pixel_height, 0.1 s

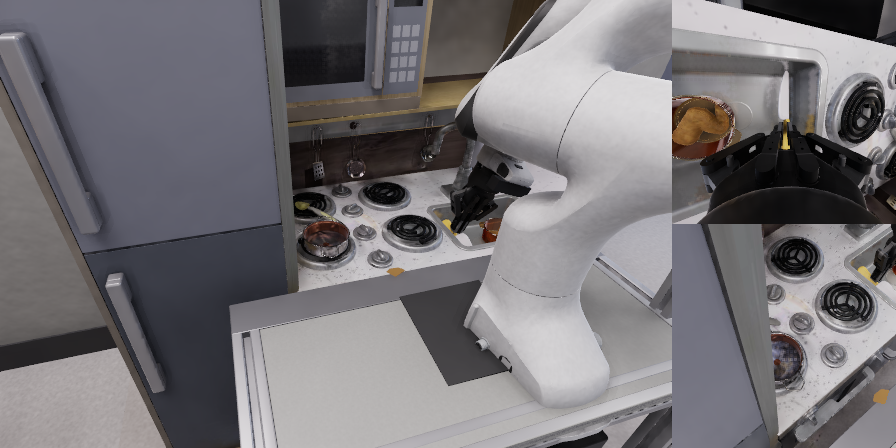R 293 531 768, -35 94 -7, -90 -35 -24, 7. Camera 588, 0 57 82, 100 0 0

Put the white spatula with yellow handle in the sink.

R460229043500501500493
